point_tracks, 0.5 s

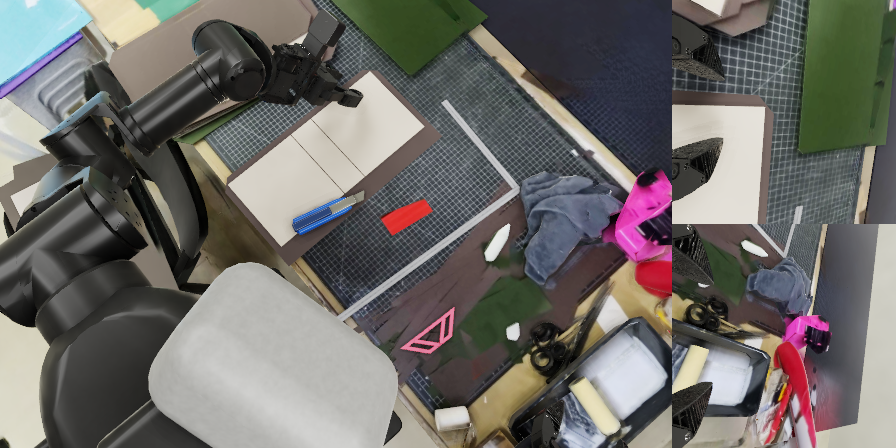R 377 285 777, 47 -52 72, 82 55 -14, 92. L 28 -291 1106, 53 -16 83, 65 70 -29, 58. Camera 1024, 0 -24 -97
0: (580.6, 488.2, 0.690)
1: (557.6, 394.4, 0.785)
2: (625.6, 440.0, 0.769)
10: (317.3, 81.8, 1.006)
11: (361.8, 97.5, 1.095)
12: (337.3, 74.3, 1.117)

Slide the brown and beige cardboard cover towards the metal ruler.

10: (318.9, 83.8, 1.014)
11: (363.4, 99.0, 1.102)
12: (339.0, 75.8, 1.124)
